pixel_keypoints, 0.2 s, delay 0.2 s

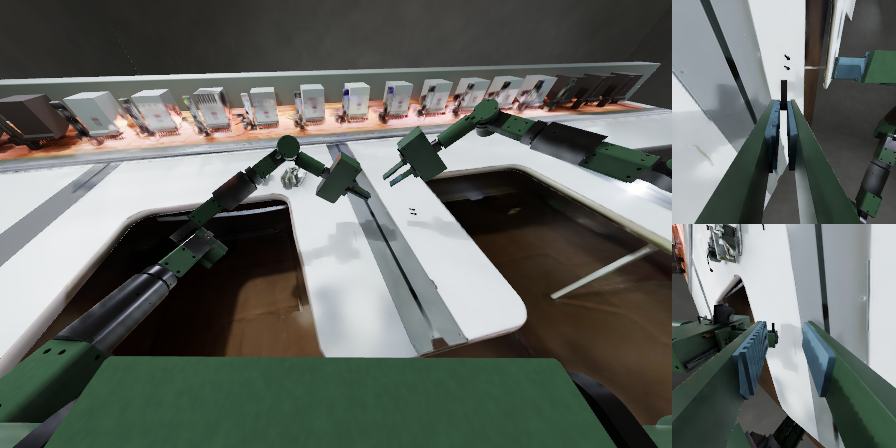R 180 -150 627, -69 47 55, 72 50 48, 30. L 101 -96 636, 85 39 36, 53 -57 -63, 7. Base. Head 0 46. Camera 1280, 0 -69 -72

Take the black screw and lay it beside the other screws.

R579406521544435523551446515 L508434502539455503536460493 B500500500 E500499
